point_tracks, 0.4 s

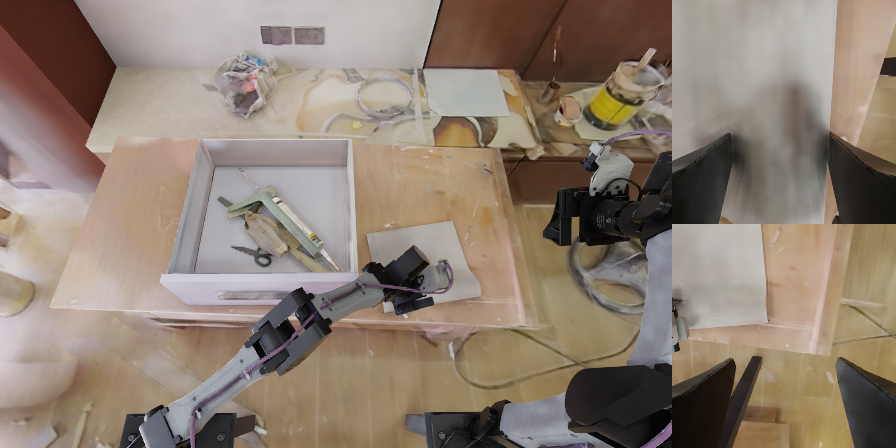R 449 11 684, -7 -12 99, 100 -7 6, 75. L 195 197 967, 57 28 77, 18 87 -46, 66. Camera 977, 1 -45 -89
0: (620.0, 240.1, 0.565)
1: (543.1, 231.7, 0.681)
2: (589.4, 228.0, 0.686)
10: (386.8, 289.3, 0.875)
11: (411.1, 310.8, 0.948)
12: (402.5, 280.7, 0.987)

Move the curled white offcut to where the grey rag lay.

0: (619.9, 240.2, 0.565)
1: (542.9, 231.7, 0.681)
2: (589.6, 228.1, 0.686)
10: (386.3, 291.5, 0.879)
11: (407.7, 305.0, 0.963)
12: (403.1, 289.2, 0.983)
